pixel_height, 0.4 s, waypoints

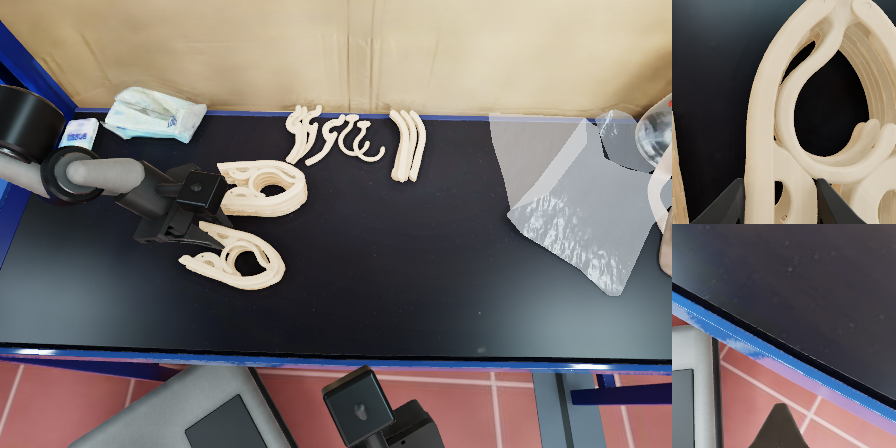R 6 457 4, -32 70 63, 89 0 45, 0. L -174 509 216, 56 81 -16, -26 -1 -97, 28. Camera 550, -3 91 41, 100 3 0

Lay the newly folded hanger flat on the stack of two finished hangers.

R355403093500500500500 L224236036500500499472
